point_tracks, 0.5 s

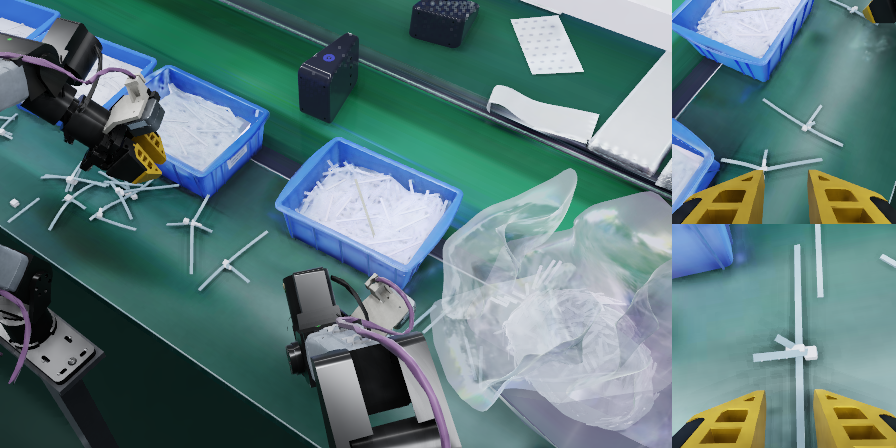R 56 170 1031, 43 9 90, 73 56 -40, 22. L -254 -84 1046, 73 49 47, -10 76 -64, 20. Camera 932, 0 -64 -77
0: (339.8, 352.2, 0.924)
1: (365.1, 336.9, 1.040)
2: (387.7, 355.8, 1.023)
10: (79.3, 116.8, 0.989)
11: (152.0, 174.3, 1.033)
12: (159.2, 154.3, 1.059)

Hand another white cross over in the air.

0: (341.0, 354.3, 0.923)
1: (367.9, 337.6, 1.039)
2: (391.0, 356.9, 1.021)
10: (79.4, 116.7, 0.989)
11: (152.0, 174.4, 1.033)
12: (159.2, 154.3, 1.059)
